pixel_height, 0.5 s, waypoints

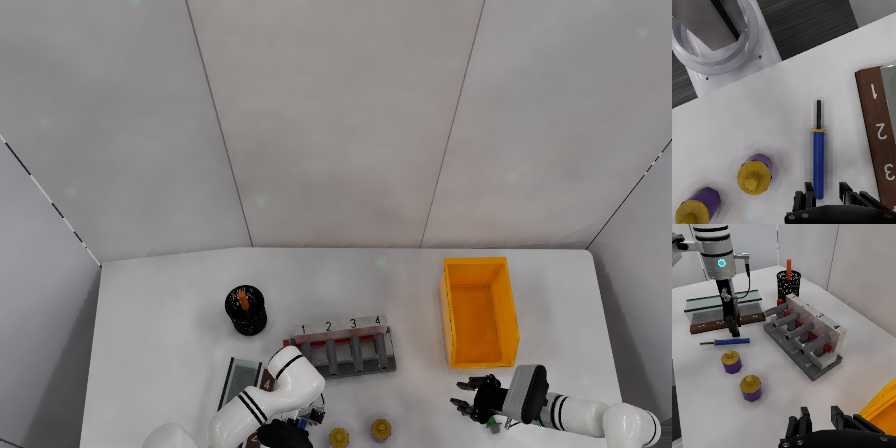R 241 1210 291, -64 70 31, 44 0 90, 30. L -65 1301 269, 0 100 0, -93 0 36, 28. Camera 1359, 0 88 48, 100 0 0

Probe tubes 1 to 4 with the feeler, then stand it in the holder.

R461394149500500500501 L305419017500501501499
